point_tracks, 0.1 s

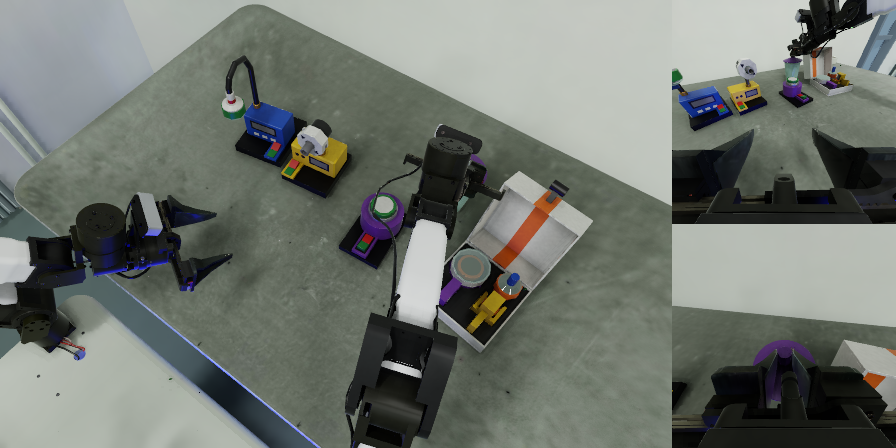R 224 -109 853, 44 -41 80, 87 42 -26, 18. L -199 21 808, 85 -16 50, 41 79 -46, 83. Camera 821, 0 -50 -87
0: (445.6, 186.0, 0.757)
1: (452.8, 158.1, 0.858)
2: (473.0, 166.5, 0.848)
10: (141.9, 249.5, 0.749)
11: (226.8, 261.7, 0.785)
12: (208.4, 212.5, 0.832)

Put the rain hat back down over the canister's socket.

0: (450.3, 172.9, 0.726)
1: (461.5, 145.5, 0.823)
2: (474.5, 150.9, 0.817)
10: (142.0, 249.6, 0.748)
11: (227.0, 262.0, 0.785)
12: (208.4, 212.3, 0.832)
